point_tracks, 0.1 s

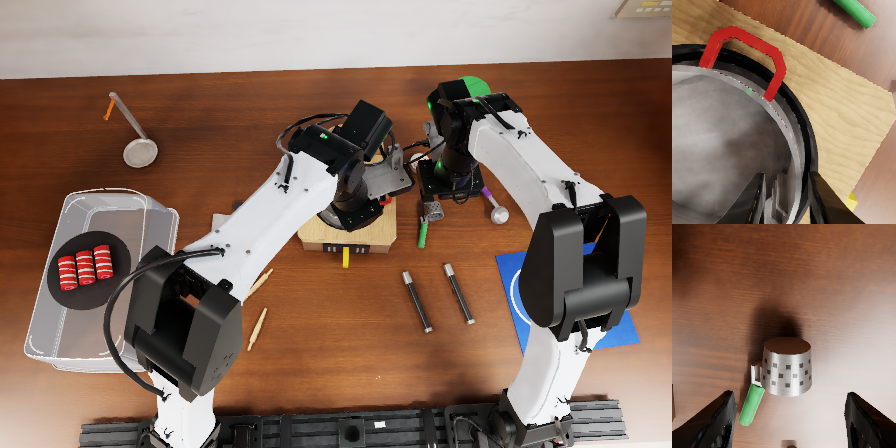R 195 -51 798, 0 37 93, 99 -12 5, 55. L 43 -23 734, 25 25 94, 43 84 -34, 21. Camera 796, 0 -36 -93
0: (456.4, 165.2, 0.686)
1: (419.9, 199.1, 0.796)
2: (459.2, 194.5, 0.800)
10: (345.0, 187.7, 0.622)
11: (366.4, 220.4, 0.727)
12: (355.5, 200.6, 0.741)

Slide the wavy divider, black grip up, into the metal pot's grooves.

0: (455.3, 167.7, 0.691)
1: (418.8, 200.9, 0.801)
2: (458.2, 196.9, 0.804)
10: (322.3, 179.2, 0.606)
11: (345.3, 216.6, 0.711)
12: (334.7, 192.6, 0.726)
